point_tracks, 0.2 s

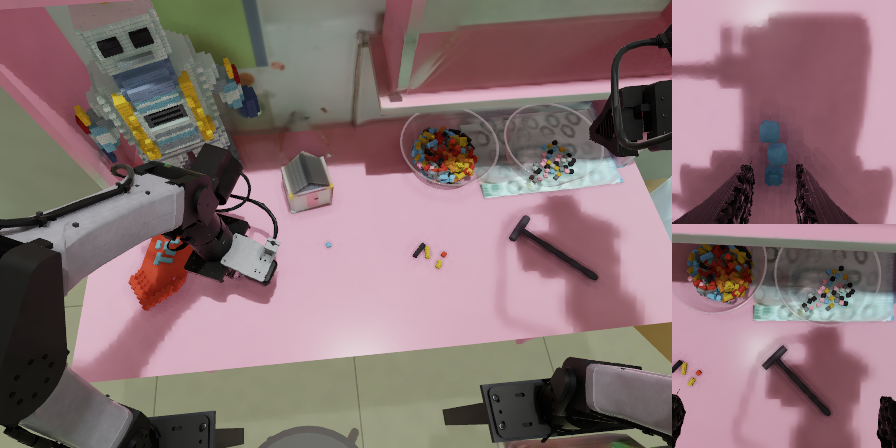R 348 -111 492, -6 -5 100, 99 -10 5, 94. L -171 74 728, 13 48 87, -34 84 -41, 24. Camera 704, 0 -43 -90
0: (741.9, 104.4, 0.372)
1: (589.7, 132.4, 0.489)
2: (684.3, 123.6, 0.495)
10: (208.2, 235.6, 0.624)
11: (230.0, 278.9, 0.719)
12: (241.2, 256.2, 0.737)

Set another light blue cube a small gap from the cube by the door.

0: (741.9, 104.5, 0.372)
1: (589.7, 132.4, 0.489)
2: (684.3, 123.6, 0.495)
10: (208.2, 235.6, 0.624)
11: (230.6, 277.7, 0.720)
12: (240.6, 257.5, 0.736)
